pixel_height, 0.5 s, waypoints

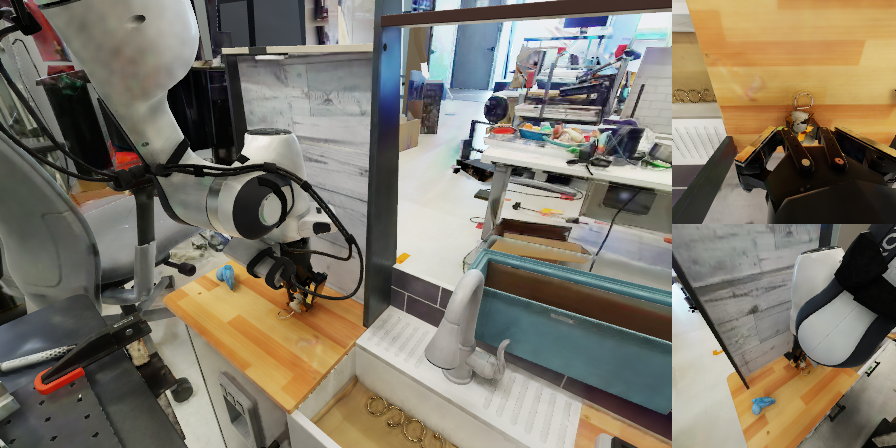R -83 450 509, 5 100 5, -79 0 62, 39. Camera 466, -1 48 88, 100 2 0

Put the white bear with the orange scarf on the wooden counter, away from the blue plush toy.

R300298024501500500549
